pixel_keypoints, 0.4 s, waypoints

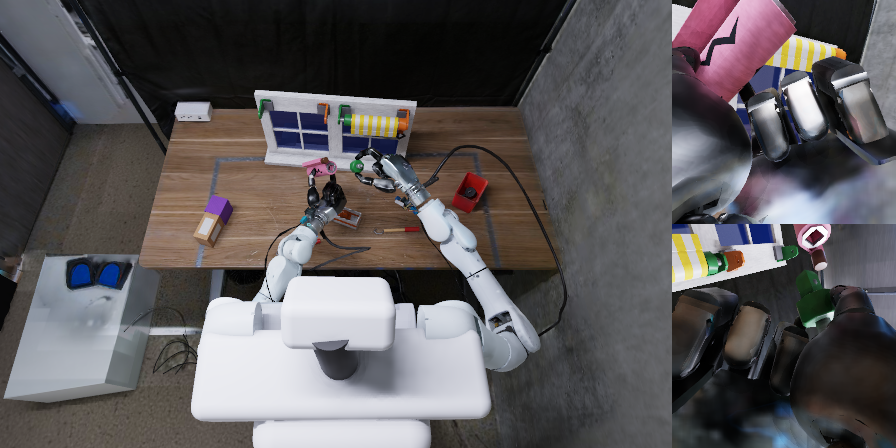R 65 -163 1151, -90 -9 43, -6 99 10, 34, tips -23 -140 244, -23 -186 245, -5 -142 145, 20 -138 143, 37 -147 131. L -45 -173 1292, -12 -99 -7, 89 -14 43, 40, tips -44 142 232, -45 194 230, -20 155 132, 0 156 130, 15 166 116. Camera 1308, -2 -46 -89

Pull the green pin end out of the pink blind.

R548434517517432546520447548t500500500i500500500 L480476504480421500471423508t500500500i500500500
